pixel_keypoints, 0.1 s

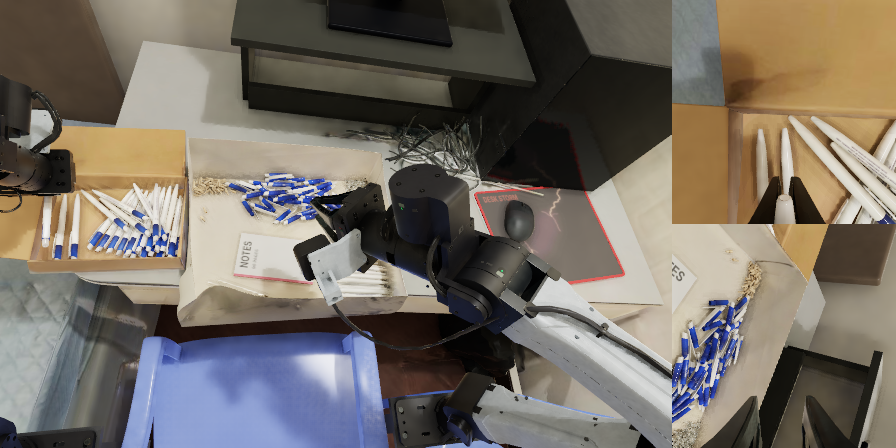R -19 -18 540, -72 -29 63, -23 -76 -61, 23. L -468 -74 654, -27 2 96, 96 -5 27, 6. Camera 715, 18 -47 -87

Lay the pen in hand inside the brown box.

R555523505489503507480463503 L187418503229436501215436503
